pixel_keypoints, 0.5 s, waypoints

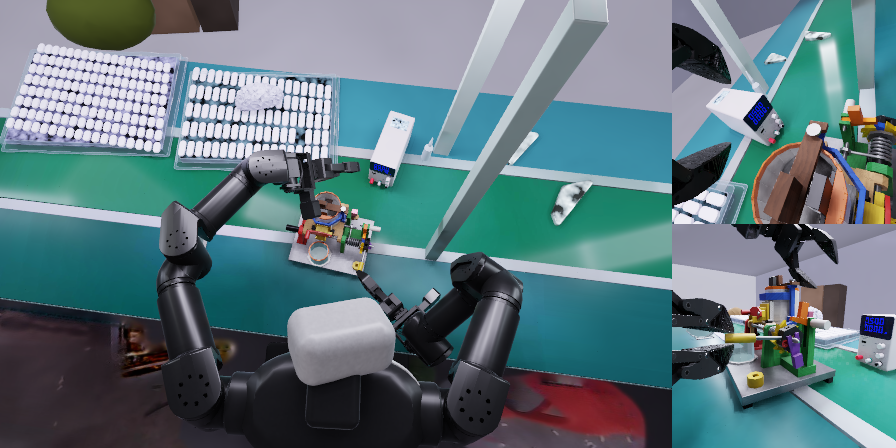R 72 152 1304, -62 -64 46, 17 46 87, 12. L 39 -156 1284, 64 -8 77, -76 12 64, 75. Camera 1389, 0 -34 -94

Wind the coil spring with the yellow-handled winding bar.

R548621511522575515524578506 L486421500500426502527417498
